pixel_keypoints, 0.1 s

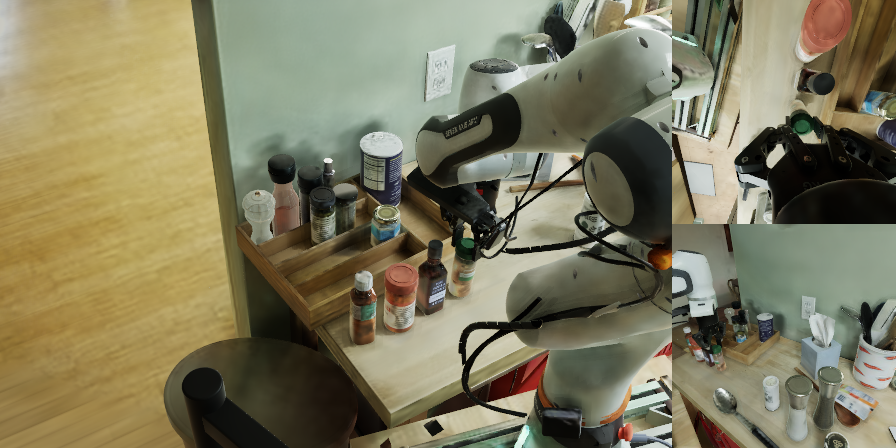R 224 39 1278, 0 77 64, -63 -50 60, 44. Camera 984, -1 -75 -66

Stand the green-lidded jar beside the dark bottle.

R639457501637543512627532493
